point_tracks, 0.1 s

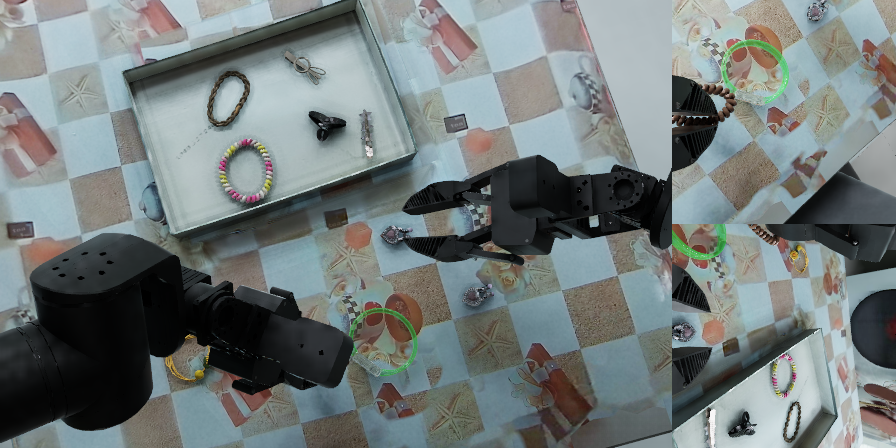R 87 2 979, -85 12 52, 0 -98 22, 29. L -24 148 956, 44 36 83, -36 91 -20, 7. Camera 1018, 0 -21 -98
0: (523.5, 212.1, 0.916)
1: (417.7, 248.0, 0.974)
2: (416.8, 203.6, 0.984)
10: (254.5, 335.8, 0.856)
11: (308.0, 377.2, 0.953)
12: (317.7, 352.6, 0.958)

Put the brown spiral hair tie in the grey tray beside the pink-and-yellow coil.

0: (523.4, 212.0, 0.916)
1: (417.6, 248.1, 0.973)
2: (416.7, 203.6, 0.984)
10: (240.3, 318.5, 0.853)
11: (299.0, 354.7, 0.951)
12: (304.7, 335.8, 0.955)
